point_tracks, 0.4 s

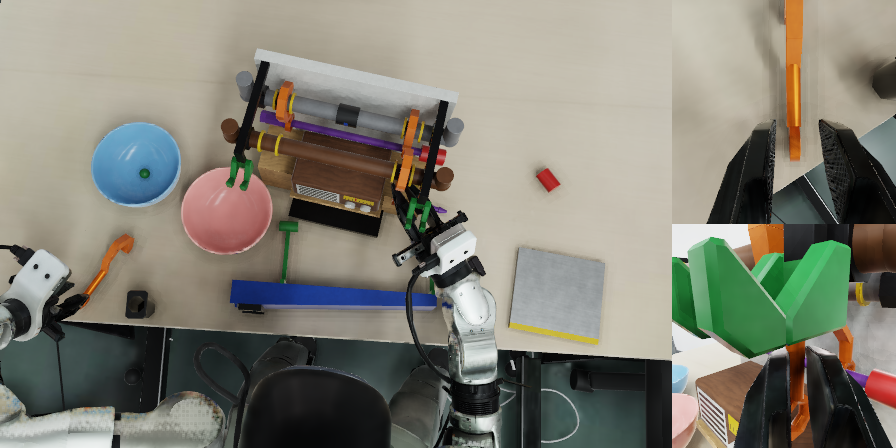R 80 -43 786, -50 -86 -5, 85 -50 15, 10. L -366 96 893, 33 -20 92, 81 56 -16, 24. Camera 940, 0 -26 -97
0: (448.3, 272.5, 0.792)
1: (390.7, 195.4, 0.784)
2: (410.6, 183.6, 0.789)
10: (8.2, 321.4, 0.782)
11: (88.4, 301.4, 0.889)
12: (65.0, 283.0, 0.896)

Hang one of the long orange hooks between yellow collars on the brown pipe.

0: (448.0, 272.0, 0.798)
1: (393.9, 193.7, 0.790)
2: (407.3, 185.8, 0.793)
10: (8.4, 321.4, 0.782)
11: (88.4, 301.2, 0.889)
12: (65.4, 283.2, 0.896)
